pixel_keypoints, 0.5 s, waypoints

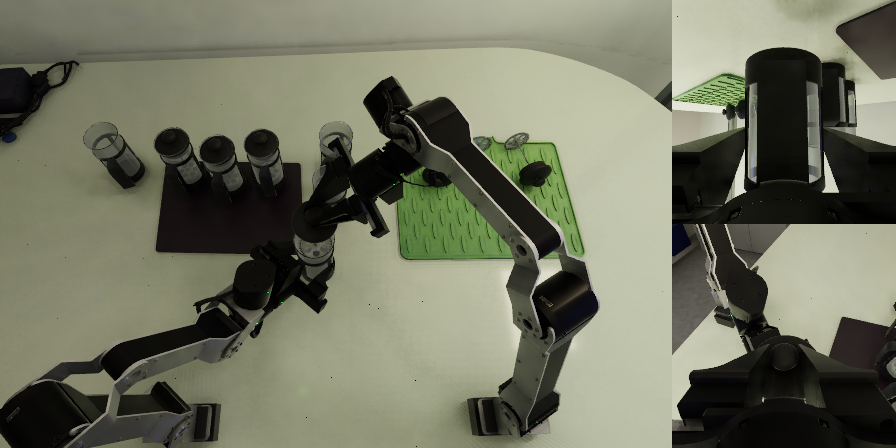R -33 -14 636, -80 51 32, -38 -83 40, 26. L -38 59 799, 59 -44 68, -76 -58 28, 69. Camera 867, -1 -42 -91

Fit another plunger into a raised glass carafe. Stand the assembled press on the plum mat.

R536450594480517599476503583 L437599500471536493490558507
